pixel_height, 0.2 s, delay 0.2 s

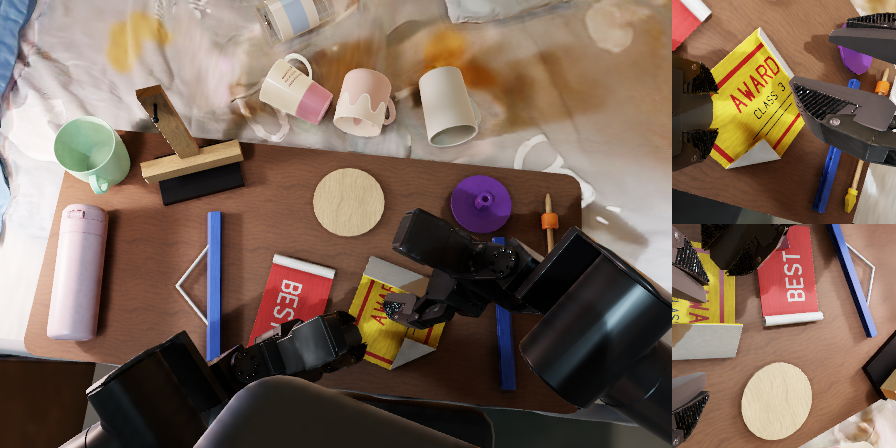R 87 771 135, -46 87 19, 38 0 93, 63. L 24 824 53, 62 74 25, 38 0 -93, 0. Camera 925, 0 97 26, 100 0 0

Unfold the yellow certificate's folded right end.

R399272154500500500499 L352336095500500500500
